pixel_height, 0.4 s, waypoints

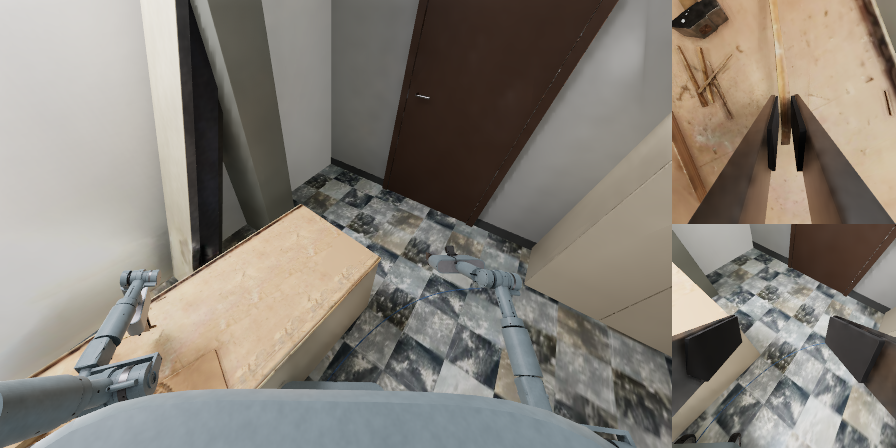R 437 763 559, 4 67 74, 100 -5 -2, 88. L -732 933 329, -28 95 -15, -35 4 94, 11. Base. Camera 1016, 1 72 69, 100 -1 0

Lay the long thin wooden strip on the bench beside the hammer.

R439256254500500500499 L085363073501471505497
